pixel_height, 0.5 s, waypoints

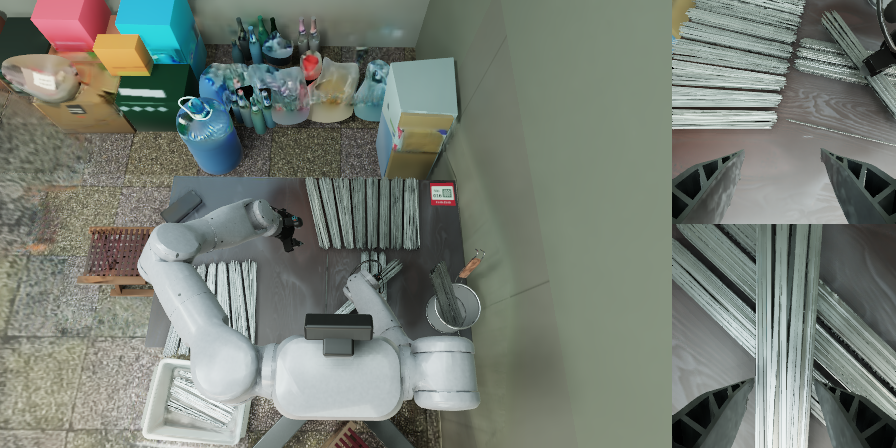R 121 1478 294, 14 98 12, 67 0 -74, 43. L -113 1277 443, 45 89 11, 23 0 -97, 56. Camera 1540, 1 93 36, 100 -1 0

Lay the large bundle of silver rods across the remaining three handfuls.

R370291062500544501457 L299236263500500500501
